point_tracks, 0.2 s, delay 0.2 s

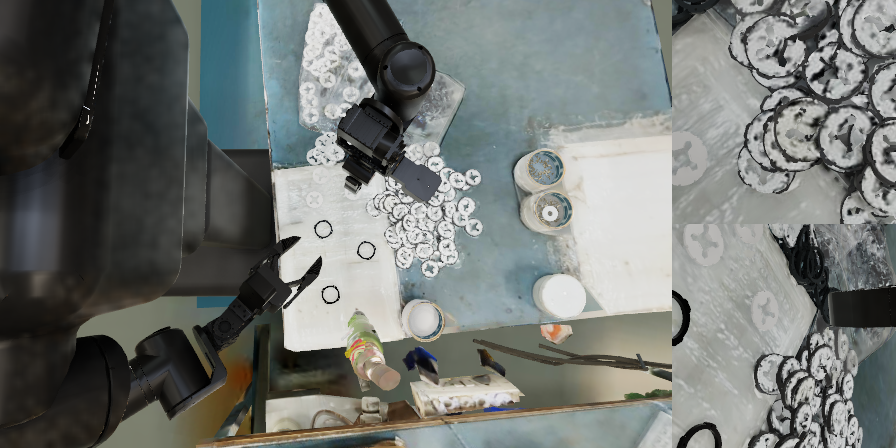R -60 56 777, 59 -58 56, 73 68 -6, 53. L 55 -102 769, 1 10 100, -57 82 -8, 48. Camera 837, 0 -9 -100
0: (267.6, 290.0, 0.709)
1: (294.4, 238.7, 0.779)
2: (320.1, 262.7, 0.775)
10: (367.2, 158.5, 0.649)
11: (353.6, 187.7, 0.766)
12: (372.1, 161.1, 0.771)

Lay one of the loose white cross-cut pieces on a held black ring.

0: (267.1, 287.8, 0.715)
1: (292.9, 236.8, 0.785)
2: (318.6, 259.5, 0.780)
10: (359.0, 167.2, 0.657)
11: (346.7, 194.8, 0.774)
12: (365.1, 168.3, 0.779)
